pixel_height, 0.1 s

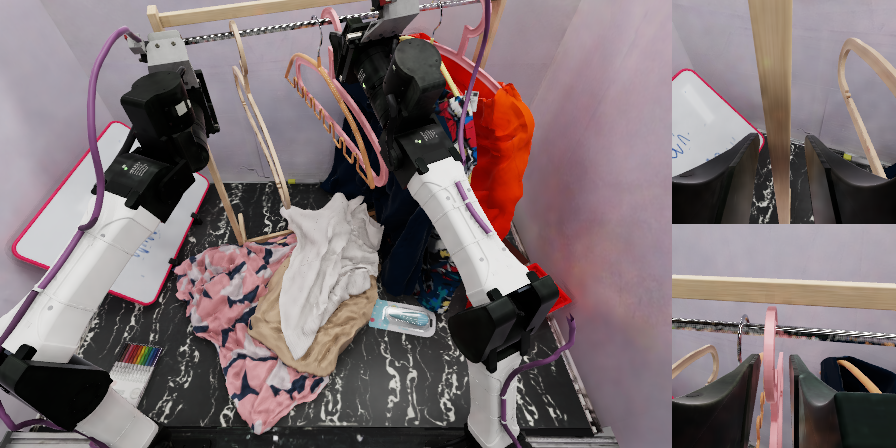R 7 239 590, -39 -40 83, 90 1 43, 23. L -263 332 538, -31 1 95, 95 1 31, 36. Camera 788, -1 78 63, 100 1 0

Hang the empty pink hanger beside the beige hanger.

R343032554501500500499 L188105457500500500499
